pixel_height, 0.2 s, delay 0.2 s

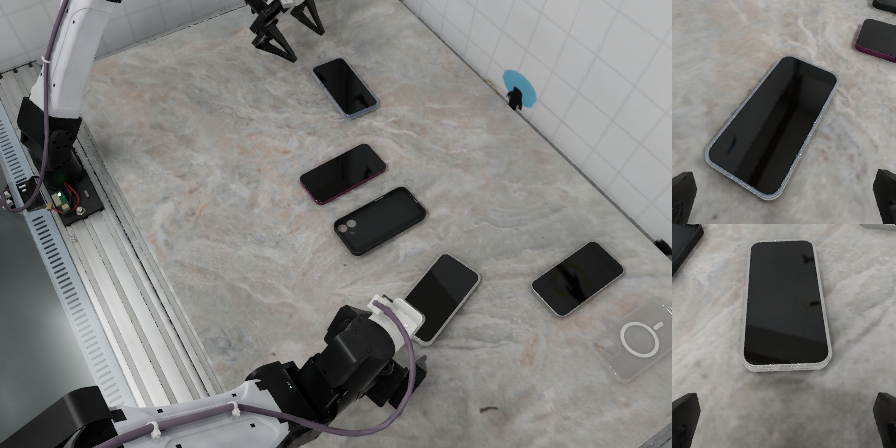R 83 774 296, 52 60 60, 74 2 -67, 91. L -54 756 876, 69 55 -47, -53 -5 -84, 91. Camera 832, 0 85 53, 100 0 0

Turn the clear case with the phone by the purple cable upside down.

R397331070504499494501 L308045062507501498501
